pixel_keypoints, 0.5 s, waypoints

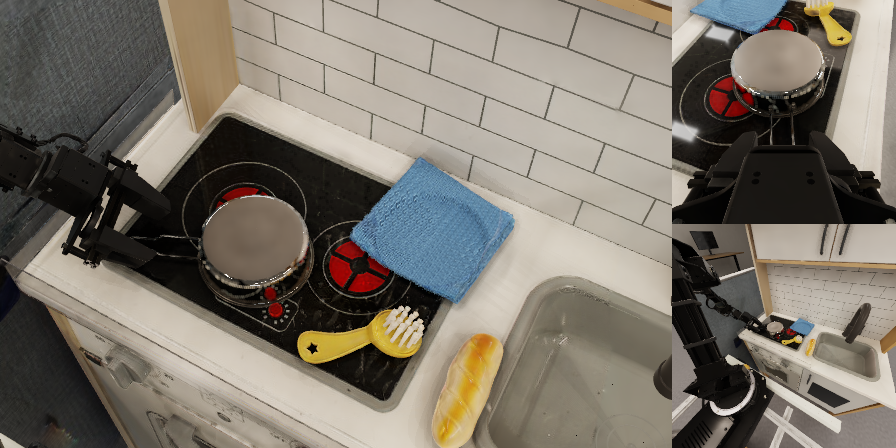R -155 6 689, 78 45 43, -17 82 -55, 41. Camera 598, 0 -56 -83

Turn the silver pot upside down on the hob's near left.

R159335424320402433295504426
